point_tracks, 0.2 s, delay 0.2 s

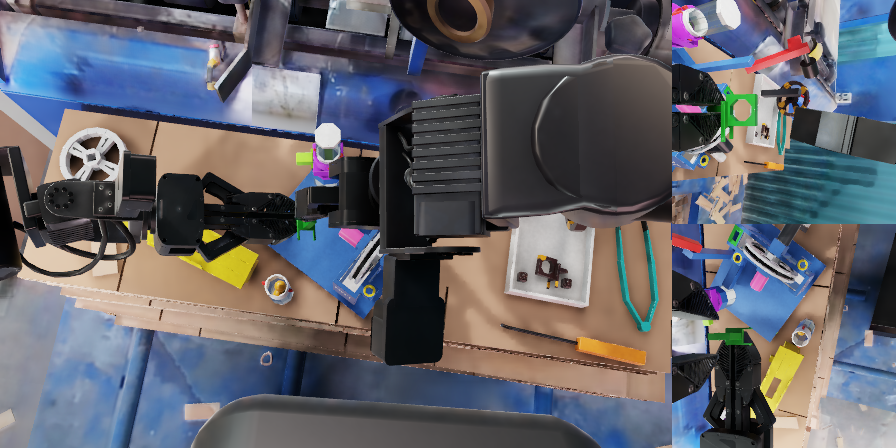R -10 -15 601, -35 5 94, -94 -4 -34, 31. L -47 -5 685, 93 3 35, 6 97 -25, 6. Camera 773, 0 -25 -97
0: (373.3, 198.7, 0.489)
1: (349.2, 210.5, 0.610)
2: (303.0, 208.3, 0.592)
10: (192.8, 216.2, 0.642)
11: (297.1, 230.1, 0.682)
12: (296.1, 209.3, 0.688)

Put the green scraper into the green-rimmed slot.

0: (369.9, 200.1, 0.496)
1: (347.5, 210.4, 0.617)
2: (300.8, 208.3, 0.600)
10: (193.9, 217.8, 0.642)
11: (298.1, 229.6, 0.682)
12: (297.3, 213.2, 0.687)
